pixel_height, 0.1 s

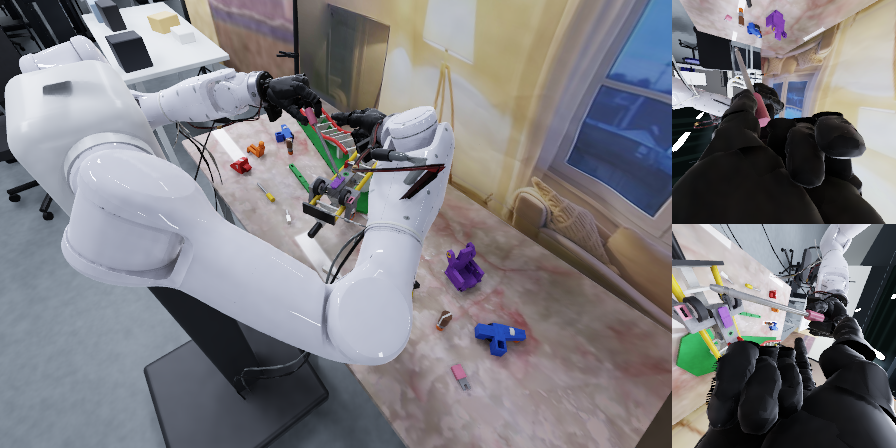R 8 386 642, -93 -9 37, -21 -67 -71, 44, tips -23 -124 182, -20 -180 186, -18 -134 104, -4 -136 98, 14 -135 95. L -57 400 693, 37 34 -87, 88 -44 20, 15, tips 15 142 191, 13 167 180, 1 131 108, 14 131 99, 30 132 94. Camera 773, 0 75 66, 100 0 0

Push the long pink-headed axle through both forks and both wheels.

R349129390490502503530t487513502i487486503l500500500 L312118372500500500489t500500500i500500500
